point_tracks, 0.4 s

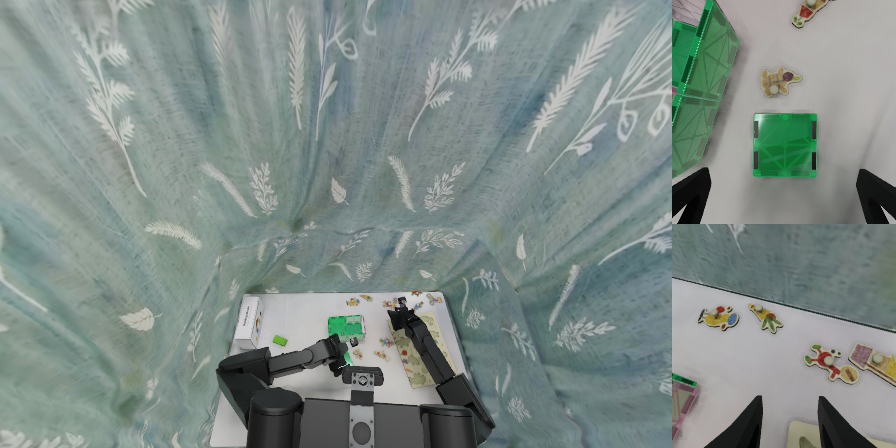R 249 383 1243, -36 -15 92, 92 -21 33, 34. L 25 522 1116, 39 46 80, 37 72 -59, 91. Camera 1300, 0 -65 -76
0: (409.0, 323.8, 1.132)
1: (387.4, 312.9, 1.234)
2: (397.8, 309.1, 1.251)
10: (330.0, 353.1, 1.020)
11: (347.8, 370.3, 1.084)
12: (337.0, 342.5, 1.149)

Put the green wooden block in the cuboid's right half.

0: (416.2, 318.8, 1.141)
1: (397.4, 307.5, 1.251)
2: (408.5, 305.4, 1.262)
10: (330.1, 353.4, 1.021)
11: (348.0, 370.7, 1.083)
12: (337.1, 342.9, 1.149)
